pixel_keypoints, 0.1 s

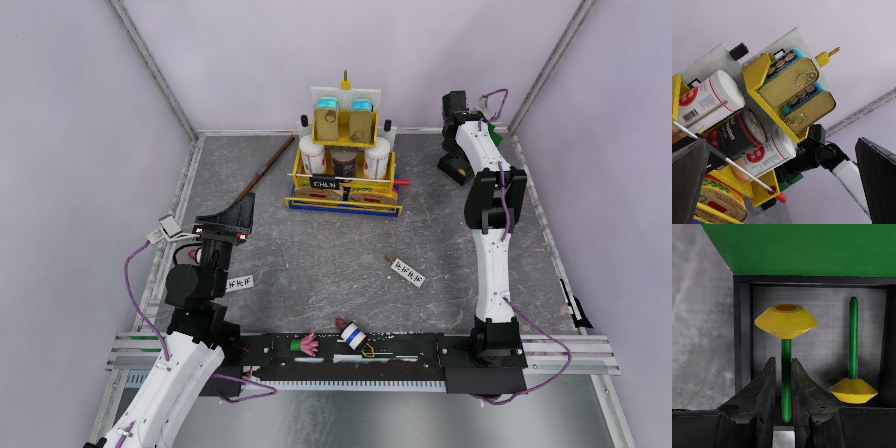R 393 -225 1026, 52 -1 85, 65 65 -39, 5. L -195 -45 669, 9 -97 20, 43 -15 -89, 84. Camera 857, -3 -49 -87

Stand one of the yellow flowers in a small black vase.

R615380484622389482626393485 L399553500412460495404475504
